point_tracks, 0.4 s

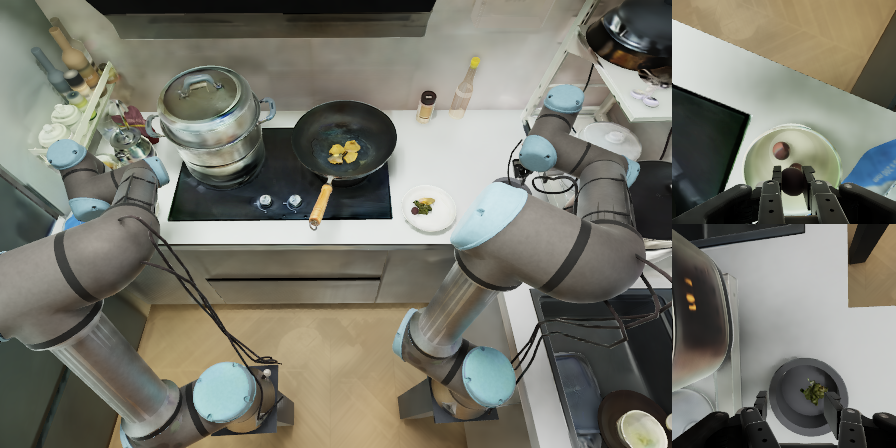R 572 -128 1080, 22 48 85, -97 9 21, 55. L -629 -69 1156, -1 30 95, -92 36 -12, 22. Camera 1067, 0 -50 -87
0: (543.7, 153.6, 0.978)
1: (547.5, 178.5, 1.073)
2: (519.3, 181.4, 1.088)
10: (111.4, 186.3, 1.042)
11: (126.5, 204.2, 1.153)
12: (139.9, 199.4, 1.158)

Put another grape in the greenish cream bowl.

0: (543.7, 153.6, 0.979)
1: (547.5, 178.5, 1.073)
2: (519.2, 181.4, 1.088)
10: (112.0, 187.2, 1.045)
11: (127.1, 204.9, 1.156)
12: (140.4, 200.2, 1.162)
